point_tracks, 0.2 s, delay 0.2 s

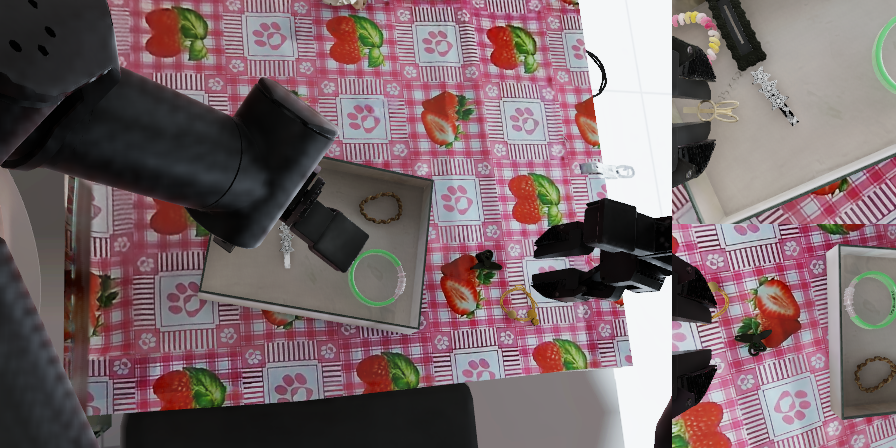R 277 56 881, -52 15 84, 15 -95 26, 23. L -121 -4 844, -24 22 95, -55 77 -32, 20. Camera 858, 23 -22 -95
0: (620.9, 256.2, 0.780)
1: (540.8, 281.5, 0.876)
2: (543.1, 250.4, 0.887)
10: (253.1, 197.3, 0.731)
11: (232.6, 233.0, 0.838)
12: (250.9, 209.2, 0.850)

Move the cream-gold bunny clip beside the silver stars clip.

0: (621.1, 256.1, 0.780)
1: (541.0, 281.4, 0.876)
2: (543.2, 250.2, 0.887)
10: (253.1, 199.4, 0.736)
11: (229.4, 239.2, 0.841)
12: (254.3, 206.4, 0.859)
